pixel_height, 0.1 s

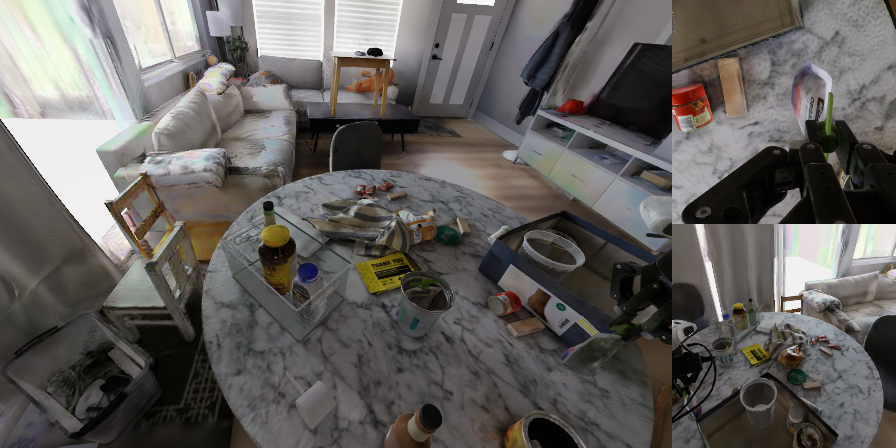R 464 349 209, 1 100 0, 15 0 -99, 18. Camera 515, 3 62 78, 100 -5 0

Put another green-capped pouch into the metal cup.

R604304208500502501483
